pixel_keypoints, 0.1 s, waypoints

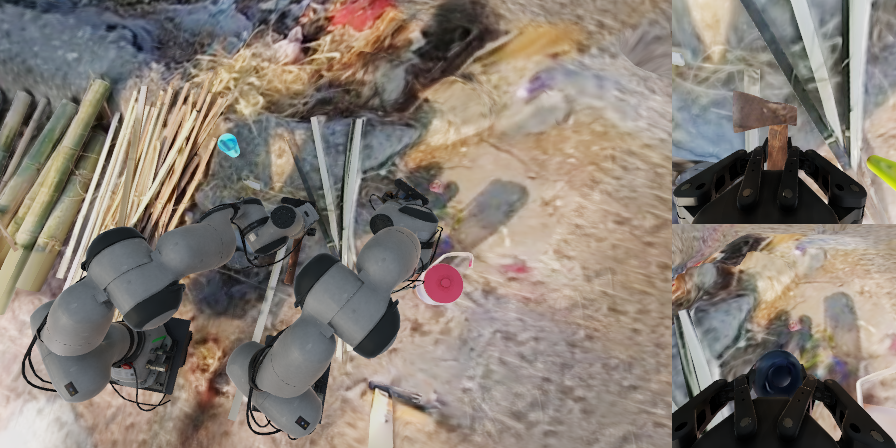R 246 -75 1241, 36 -23 90, 78 61 -15, 69. L -135 30 1325, 4 14 99, 98 18 -6, 31. Camera 1450, 0 -24 -97

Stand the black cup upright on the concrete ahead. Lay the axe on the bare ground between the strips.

R562472492563455489575467494 L464532480472535482467534481
